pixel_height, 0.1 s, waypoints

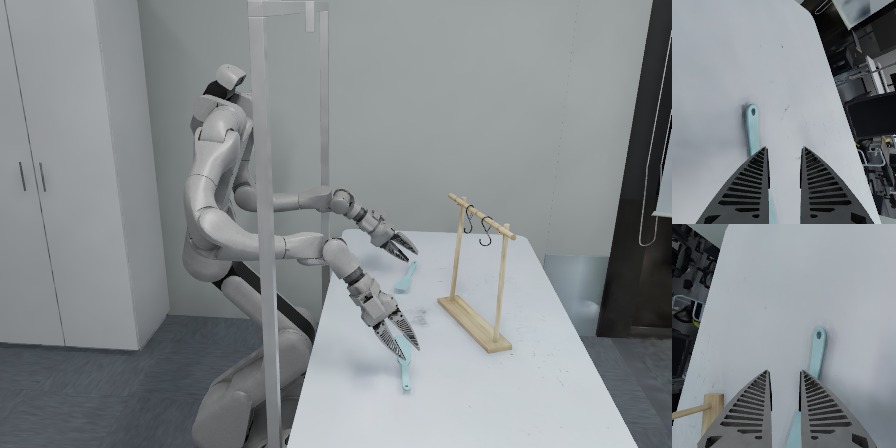R 196 876 1411, 59 78 -19, -80 57 -15, 38. L 275 877 2070, 77 64 2, 60 -71 -37, 43. Base. Camera 955, 0 34 94, 100 0 0

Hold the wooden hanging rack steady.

R420332120477480484506 L415252108518518491512 B499500499
